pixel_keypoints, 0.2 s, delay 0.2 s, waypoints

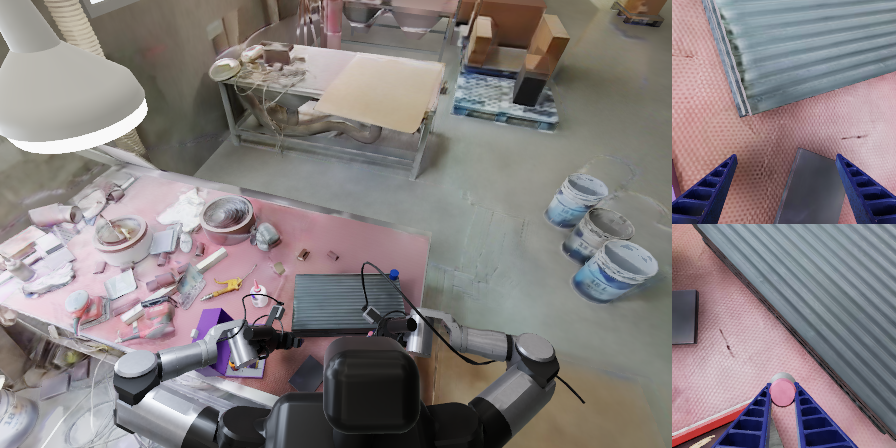R 124 389 1088, -43 30 85, 64 -57 52, 20. L -157 413 1118, 41 24 88, 91 0 -42, 84. Camera 1234, 2 -66 -75

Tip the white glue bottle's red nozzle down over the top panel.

R569657493546660499550652491 L441666511470659520442656512
